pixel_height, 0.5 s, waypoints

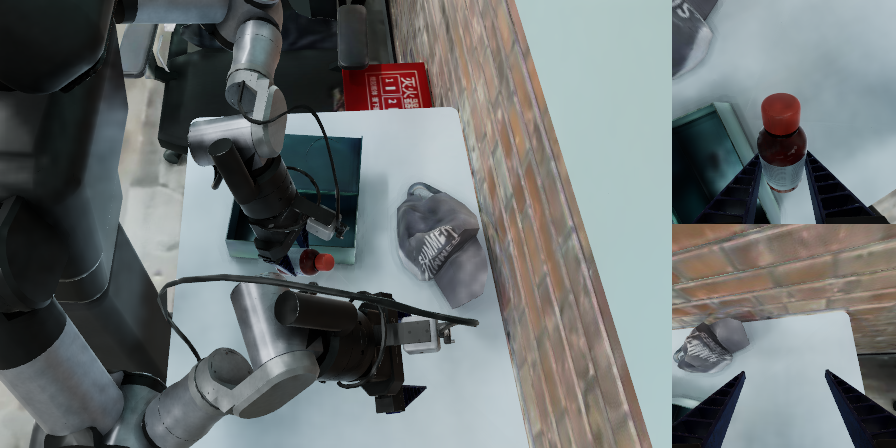R 110 839 319, 68 70 22, 8 23 -97, 89. L -66 941 524, 30 93 -20, -44 -5 -90, 46. Camera 1057, 0 84 54, 100 0 0

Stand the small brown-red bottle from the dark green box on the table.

R366360203506532544479 L300333109459525439454
